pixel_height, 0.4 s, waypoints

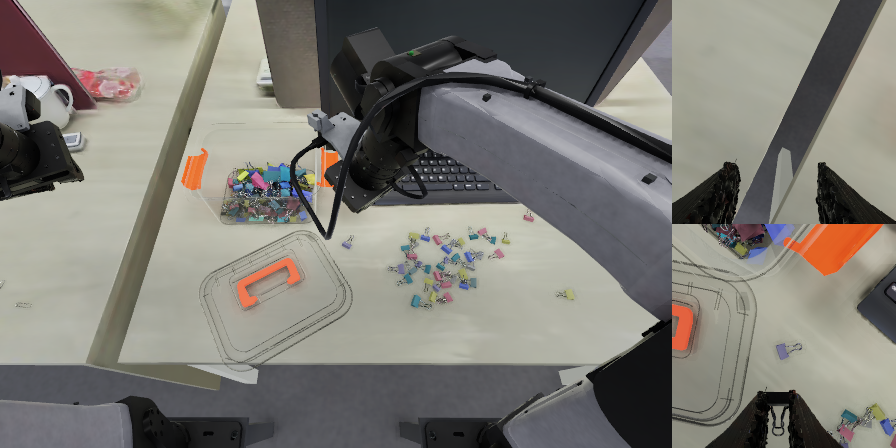R 20 412 285, -24 95 18, 76 6 65, 13. L -402 373 296, -17 91 37, 91 0 42, 40. Camera 564, -1 86 50, 100 1 0

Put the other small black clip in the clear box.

R315169163508529516496 L062178190500500500499
